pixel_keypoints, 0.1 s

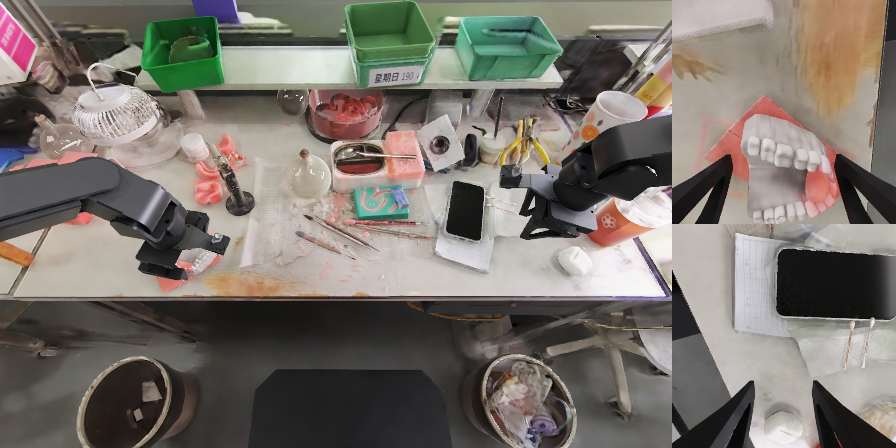R 326 -1 508, -13 46 88, 27 -84 48, 44. L -275 63 569, 1 51 86, -20 84 -50, 78. Base. Camera 538, -2 -51 -86

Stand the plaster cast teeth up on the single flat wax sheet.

R751438500691525497690474502 L317497477338585475363512485 B500500500
